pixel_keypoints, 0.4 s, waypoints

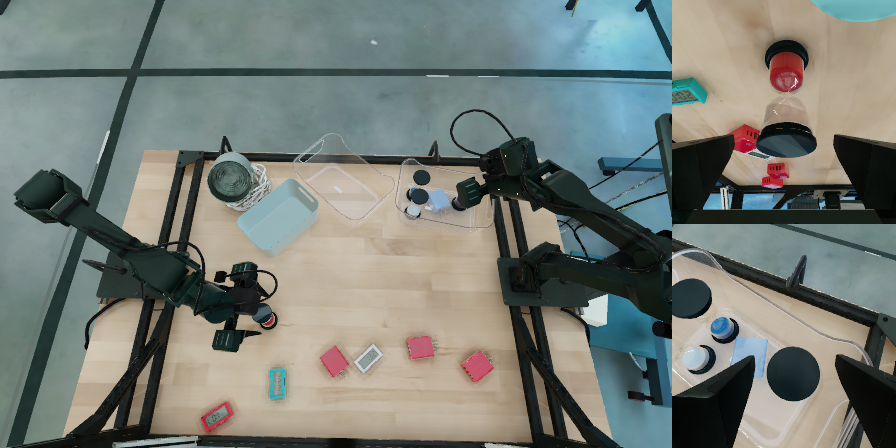R 357 -109 930, -26 -19 95, 92 -36 18, 60. L -171 202 822, 60 41 69, 13 -90 42, 80. Camera 935, 1 -41 -91

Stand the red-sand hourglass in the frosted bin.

R672443500624446499653428501 L382613504430604502421665506
